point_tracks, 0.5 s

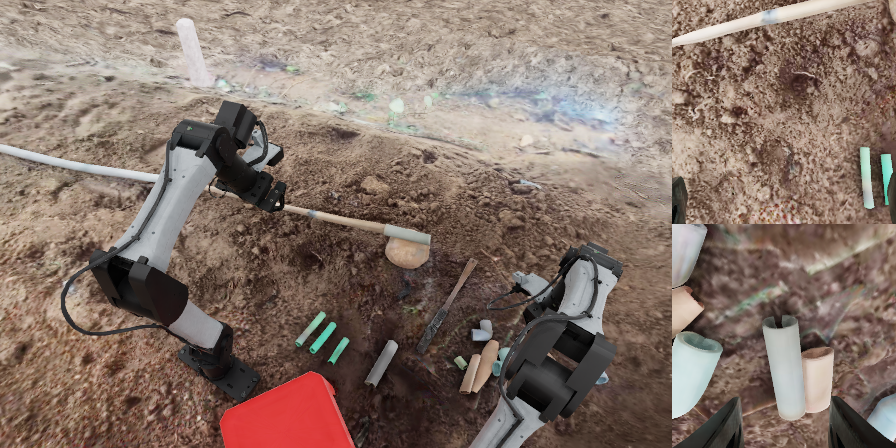R 458 236 860, 0 66 75, 90 -33 29, 44. L -162 -60 834, 23 30 93, 86 39 -34, 98. Camera 1254, 0 -66 -75
0: (562.7, 301.8, 0.770)
1: (528.4, 334.7, 0.851)
2: (549.6, 323.0, 0.869)
10: (235.9, 173.0, 0.722)
11: (283.6, 206.5, 0.814)
12: (240.7, 186.9, 0.853)

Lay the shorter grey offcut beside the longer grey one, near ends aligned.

0: (563.6, 306.3, 0.773)
1: (527.6, 338.5, 0.853)
2: (548.9, 326.9, 0.873)
10: (235.9, 173.0, 0.722)
11: (283.7, 206.5, 0.813)
12: (240.8, 186.9, 0.853)
